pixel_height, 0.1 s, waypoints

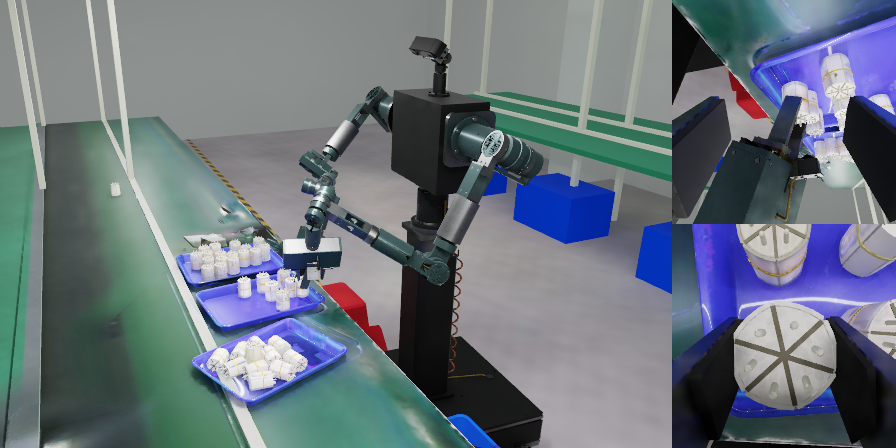R -104 803 1693, -31 94 -16, -45 0 89, 36. L -72 717 1559, -7 80 59, -99 0 -12, 57. Camera 884, 0 34 94, 100 0 0

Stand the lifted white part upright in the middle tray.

R302284074499499500489 L310274167500501500499
